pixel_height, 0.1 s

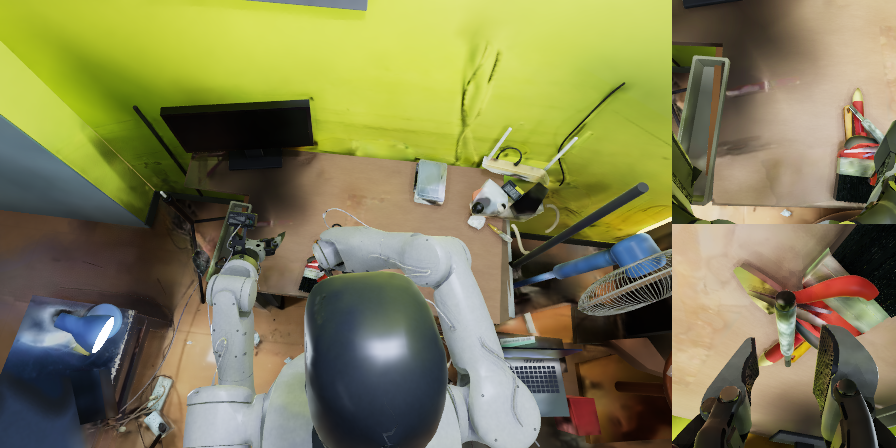R -23 1264 317, -2 100 7, -87 2 -49, 38. L -223 1075 369, 11 57 81, 99 -2 -12, 121. Camera 1359, -1 94 34, 100 1 0

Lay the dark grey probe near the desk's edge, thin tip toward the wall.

R333265095499501501501 L261230284
